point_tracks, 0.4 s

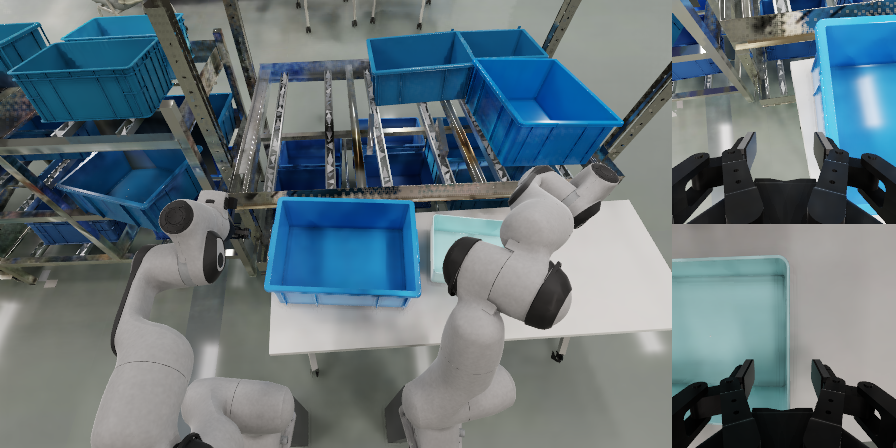R 634 48 1148, -5 53 85, 99 15 -3, 51. L -289 29 1022, 6 13 99, 99 8 -8, 51. Camera 1182, -3 -54 -84
0: (556.3, 218.7, 1.047)
1: (523.6, 237.2, 1.150)
2: (546.0, 240.6, 1.147)
10: (217.9, 229.2, 0.904)
11: (246.5, 235.2, 1.020)
12: (222.2, 233.1, 1.025)

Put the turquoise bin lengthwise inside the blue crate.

0: (550.0, 226.5, 1.075)
1: (518.6, 244.2, 1.178)
2: (540.5, 247.4, 1.176)
10: (217.9, 229.3, 0.904)
11: (246.5, 235.1, 1.020)
12: (222.2, 233.1, 1.025)
